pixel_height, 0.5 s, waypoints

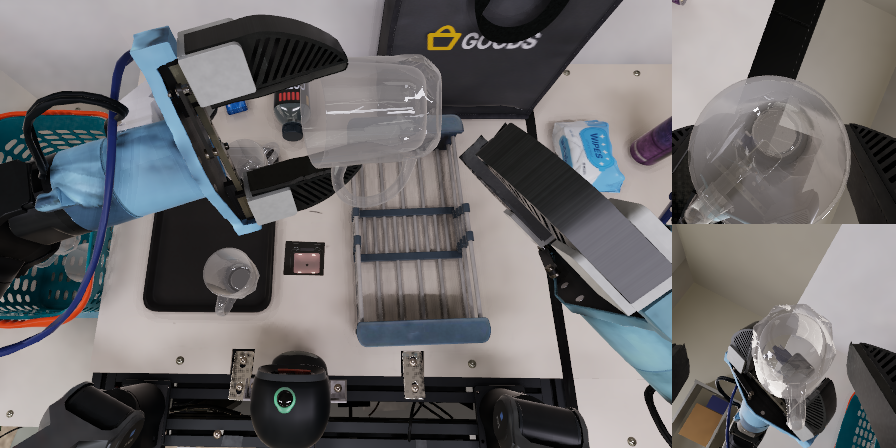R 94 227 109, -69 -17 70, 20 89 41, 93. L -2 247 151, 95 -3 30, -14 -92 35, 75. Camera 832, -1 96 28, 100 1 0

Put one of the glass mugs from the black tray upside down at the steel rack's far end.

R490157606500500499500 L336113592501501499459
